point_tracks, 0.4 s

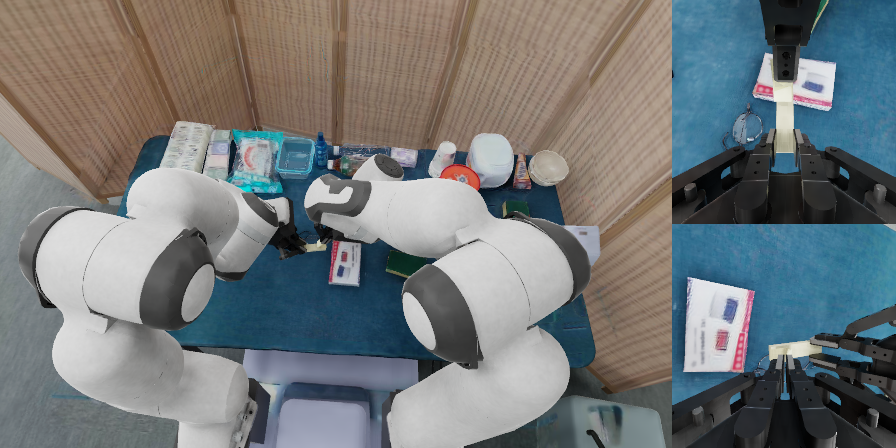R -26 37 1088, -41 48 78, -91 -12 -40, 3. L -98 59 1112, 52 38 77, 11 86 -50, 16. Camera 1104, 1 -50 -87
0: (345.5, 215.7, 0.995)
1: (330.1, 238.5, 1.093)
2: (322.2, 237.5, 1.084)
10: (271.4, 229.4, 1.020)
11: (300.3, 251.8, 1.103)
12: (299.5, 239.8, 1.121)

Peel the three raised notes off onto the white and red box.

0: (355.8, 208.9, 0.969)
1: (338.7, 232.7, 1.067)
2: (331.7, 231.9, 1.059)
10: (262.9, 229.1, 1.014)
11: (292.5, 248.7, 1.101)
12: (292.1, 242.1, 1.111)
